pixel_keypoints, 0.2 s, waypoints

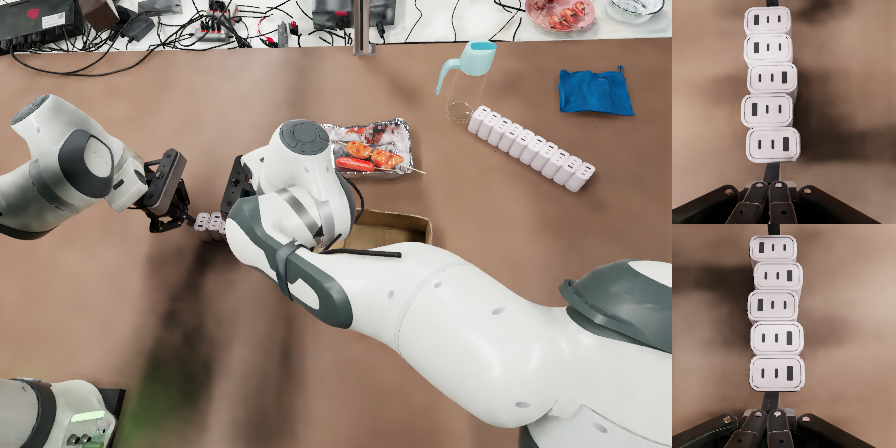R -145 17 838, -29 39 87, 16 -88 45, 0. L -313 -5 856, 38 47 79, -18 88 -44, 0. Camera 782, -5 -46 -89

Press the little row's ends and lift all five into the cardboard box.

R431472497422514497424502498 L326455494365505494368493494
